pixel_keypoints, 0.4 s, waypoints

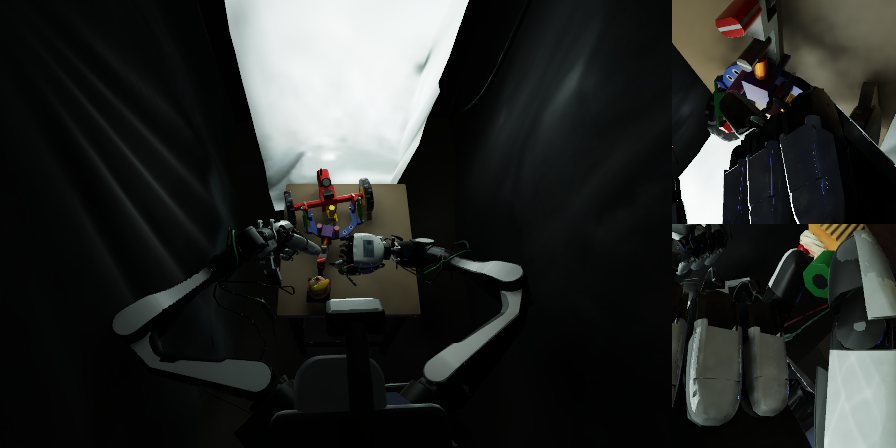R 19 134 1149, -55 81 21, 79 42 46, 18, tips 49 90 59, 51 47 65, 27 74 -2, 39 71 -18, 48 69 -36. L -65 71 1118, 94 0 35, -34 -19 92, 31, tips 33 -107 65, 36 -42 72, 25 -74 9, 40 -72 -4, 57 -69 -15. Camera 1163, 1 -49 -87

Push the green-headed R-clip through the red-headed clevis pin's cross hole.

R528508521498549501502555493t500500500i500500500r500500500l500500500 L436537500474533504480539496t500500500i500499500
